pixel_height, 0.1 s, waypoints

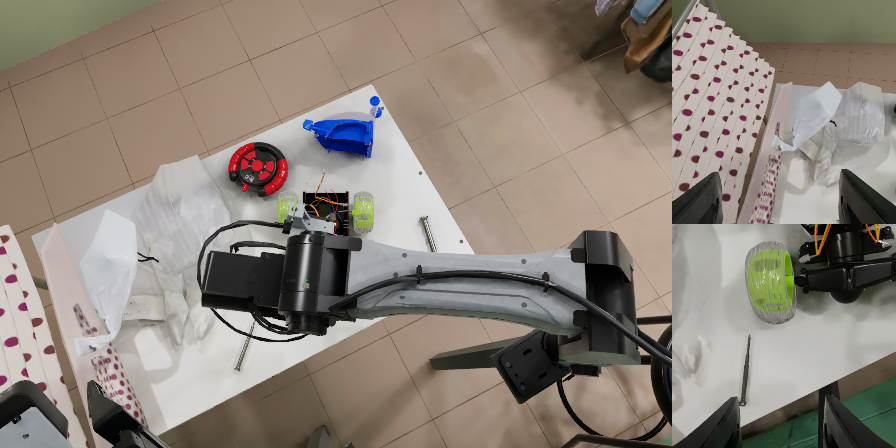R -60 671 105, -16 98 13, 97 18 -14, 42. L -205 396 -35, -59 55 59, 76 13 64, 60. Camera 822, 0 96 29, 100 0 0

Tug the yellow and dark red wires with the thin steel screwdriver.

R271311131496506501499 L060426425500500500499
